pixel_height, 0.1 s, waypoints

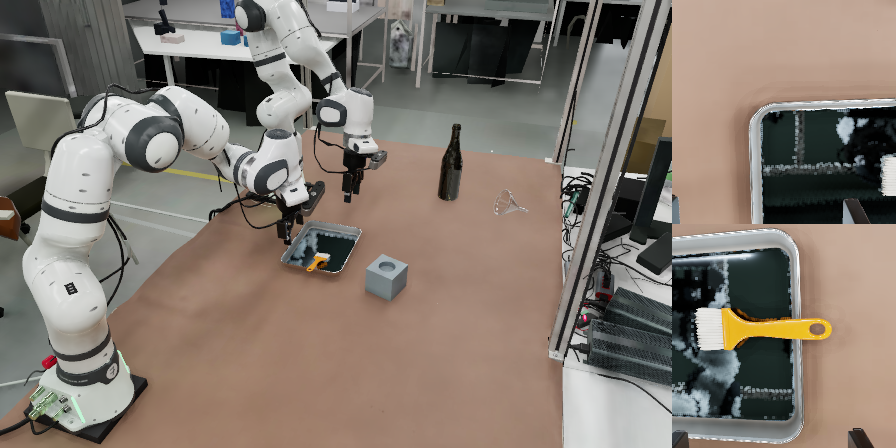R -125 876 1312, 6 98 16, -33 17 -93, 87. L 53 875 1523, -6 99 -16, -33 -17 -93, 87. Camera 1018, 0 54 84, 100 0 0

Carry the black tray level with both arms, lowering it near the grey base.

R294233143500499500500 L352198143499501501499
